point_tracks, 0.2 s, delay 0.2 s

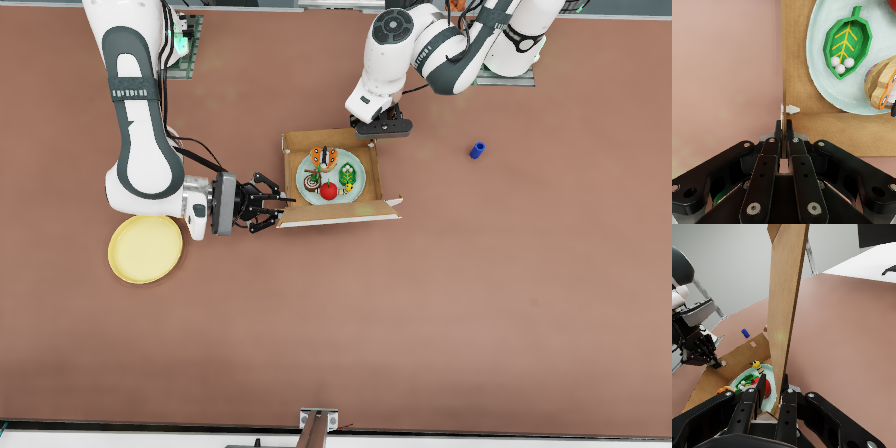R -106 -41 848, 91 7 40, -13 98 12, 24. L 97 -229 966, 0 31 95, -100 6 -2, 6. Camera 927, 0 -32 -95
0: (235.4, 200.9, 0.800)
1: (290.5, 196.3, 0.846)
2: (288.3, 215.6, 0.851)
10: (378.6, 107.5, 0.852)
11: (368.4, 135.9, 0.966)
12: (378.5, 135.3, 0.966)

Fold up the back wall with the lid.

0: (236.7, 191.2, 0.801)
1: (291.1, 186.7, 0.850)
2: (289.7, 205.7, 0.851)
10: (378.6, 107.5, 0.852)
11: (369.6, 135.8, 0.966)
12: (377.3, 135.4, 0.966)
